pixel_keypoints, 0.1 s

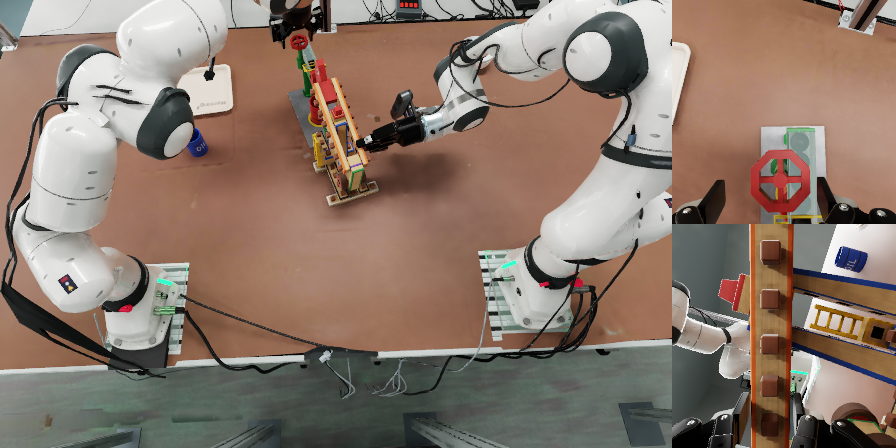R 63 -208 1004, -94 31 -12, -7 17 98, 41. L -110 -515 1060, -9 16 98, 94 -32 14, 78. Camera 1030, -1 -39 -92

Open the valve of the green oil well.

R564365500525379504522390496 L463186513480223511447236512
